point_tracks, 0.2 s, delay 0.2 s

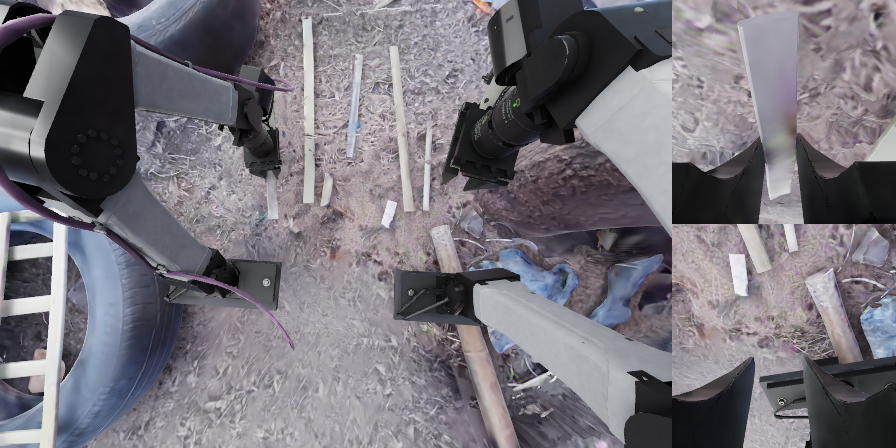R 201 -75 419, 9 3 100, 95 29 -9, 36. L -164 -128 638, -1 9 100, 100 -9 2, 22. Camera 639, -4 -16 -99
0: (496.8, 157.7, 0.299)
1: (440.4, 174.6, 0.421)
2: (474.2, 183.7, 0.416)
10: (257.0, 156.7, 0.518)
11: (279.6, 172.8, 0.638)
12: (262.8, 174.2, 0.637)

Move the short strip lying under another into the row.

0: (496.9, 157.7, 0.299)
1: (440.2, 174.6, 0.421)
2: (474.5, 183.9, 0.416)
10: (251.8, 142.0, 0.479)
11: (274.2, 159.3, 0.599)
12: (265.8, 160.1, 0.599)
